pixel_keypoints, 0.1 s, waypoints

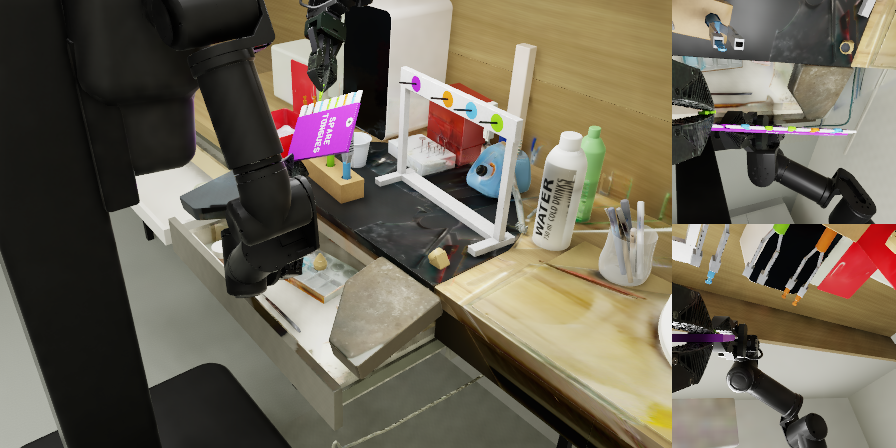R -91 -142 1365, 8 -91 40, -72 -33 -61, 7. L -32 -299 1397, -6 97 -24, -71 -21 -67, 4. Camera 737, -1 -85 -52

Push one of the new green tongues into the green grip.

R452477501462405498454399502 L488219497486297516492298514
